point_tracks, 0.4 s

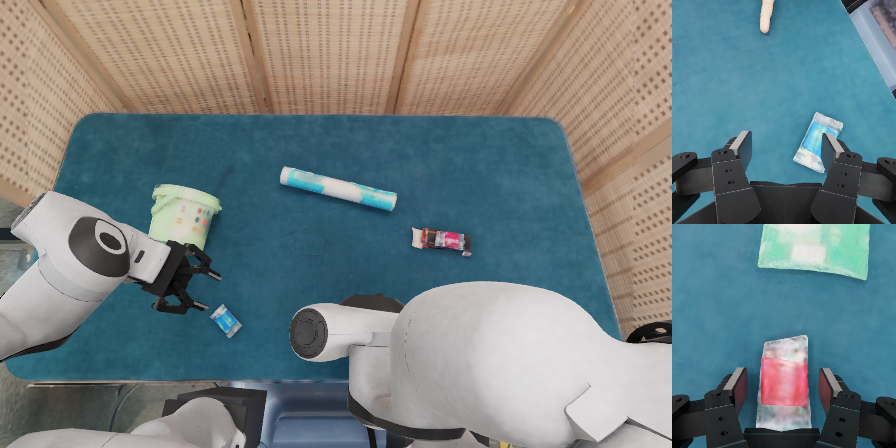R 83 231 805, 38 23 90, 27 90 -35, 52. L -265 137 740, 50 48 72, -33 88 -35, 52. Camera 856, 2 -37 -93
0: (355.4, 328.9, 0.697)
1: (368.2, 311.5, 0.817)
2: (377.9, 343.8, 0.792)
10: (157.0, 268.0, 0.653)
11: (199.1, 307.3, 0.727)
12: (214.9, 274.5, 0.753)

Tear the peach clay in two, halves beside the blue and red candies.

0: (352.0, 323.1, 0.662)
1: (364.6, 307.4, 0.783)
2: (373.1, 341.4, 0.758)
10: (169.9, 268.6, 0.659)
11: (211.3, 306.7, 0.732)
12: (225.5, 277.4, 0.755)
